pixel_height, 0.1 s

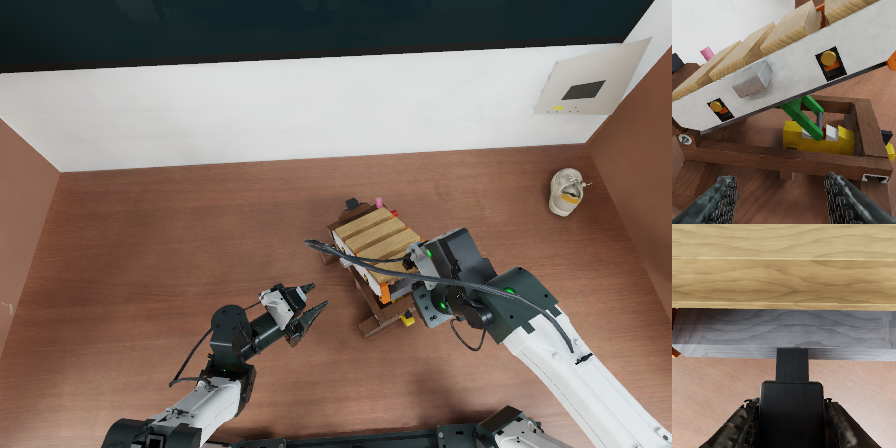R 164 660 208, -17 93 32, 89 0 46, 26. L -46 705 220, 79 17 59, 60 1 -80, 43. Camera 865, -1 88 48, 100 1 0

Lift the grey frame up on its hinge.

R426303186500500500474 L315297161500500500500
